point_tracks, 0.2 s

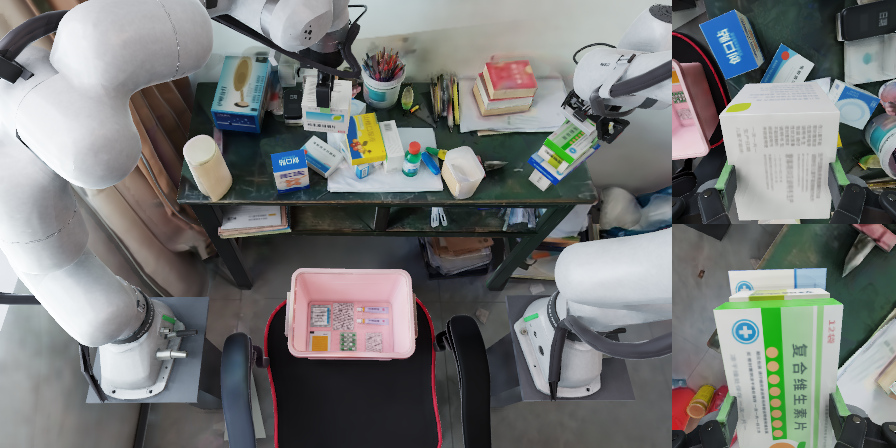R 583 -215 1126, 0 45 89, -64 -69 34, 75. L -19 -287 1058, 0 45 89, 12 -89 44, 76. Camera 1083, -1 -44 -90
0: (604.8, 99.9, 1.019)
1: (595.7, 146.6, 1.110)
2: (563.3, 122.0, 1.143)
10: (326.6, 55.8, 0.950)
11: (330.3, 80.7, 1.079)
12: (324.8, 113.3, 1.036)

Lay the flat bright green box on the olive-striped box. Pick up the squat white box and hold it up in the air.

0: (604.9, 99.7, 1.019)
1: (588.7, 141.1, 1.117)
2: (570.1, 127.0, 1.136)
10: (333.7, 54.4, 0.947)
11: (335.2, 86.0, 1.067)
12: (332.1, 105.2, 1.042)
